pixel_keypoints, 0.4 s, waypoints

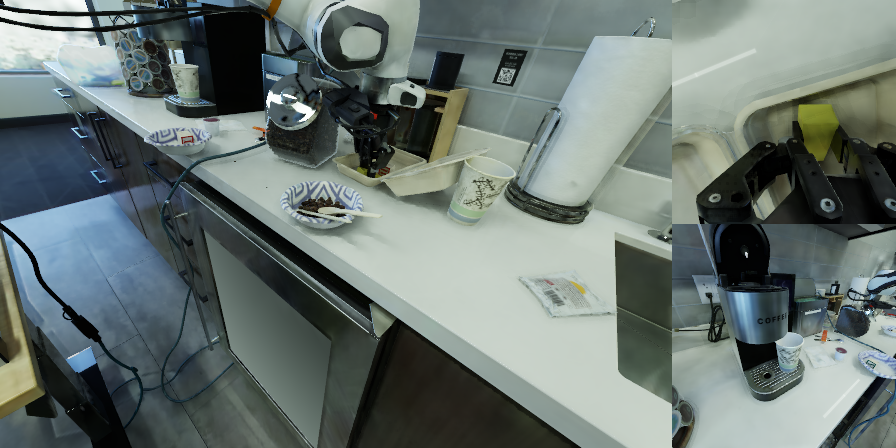R 76 -127 665, -7 75 65, -45 -61 66, 31. Camera 282, 10 -82 -56

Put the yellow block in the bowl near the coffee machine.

R533289362527381395522376364
